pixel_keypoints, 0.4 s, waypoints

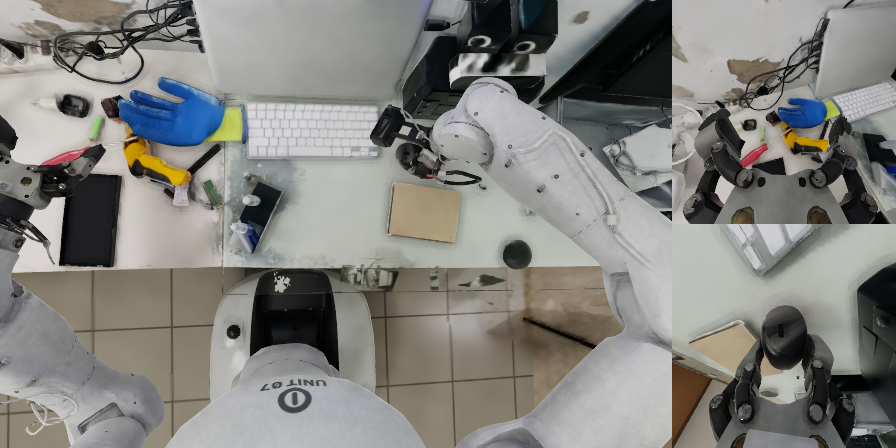R 177 -137 730, -13 4 99, 48 -87 10, 56. L -400 -134 482, 23 -91 35, 95 28 11, 120. Camera 733, 12 -4 -99

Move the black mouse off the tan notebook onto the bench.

R602379521576412520583391515
